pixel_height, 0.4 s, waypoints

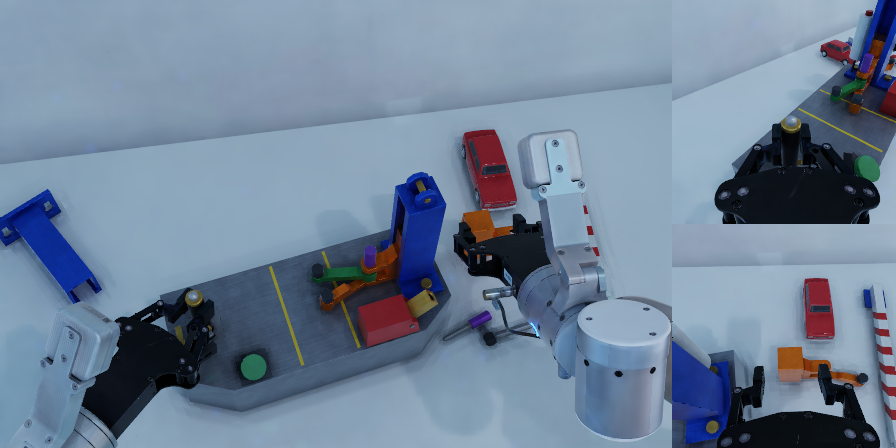R 161 626 398, -14 56 82, 98 -1 18, 50. L -134 616 306, 51 16 84, 86 0 -52, 16. Camera 731, 0 84 55, 100 0 0

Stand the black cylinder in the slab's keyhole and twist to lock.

R495232105500500500499 L193312112500504500484
